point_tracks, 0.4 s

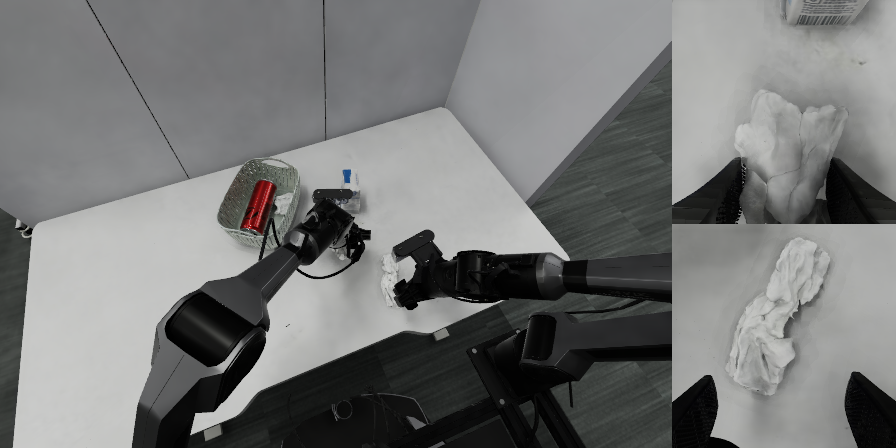R 157 122 666, -20 22 95, 84 -46 28, 67. L 5 34 750, 7 18 98, 100 2 -8, 43. Camera 717, 0 -50 -87
0: (442.3, 279.8, 0.552)
1: (395.4, 294.2, 0.654)
2: (428.5, 272.5, 0.679)
10: (334.2, 230.4, 0.632)
11: (352.0, 239.2, 0.747)
12: (324.7, 238.6, 0.752)

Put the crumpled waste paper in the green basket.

0: (442.3, 279.8, 0.552)
1: (395.5, 294.2, 0.654)
2: (428.4, 272.5, 0.679)
10: (333.7, 225.3, 0.614)
11: (352.0, 235.3, 0.729)
12: (324.9, 235.0, 0.734)
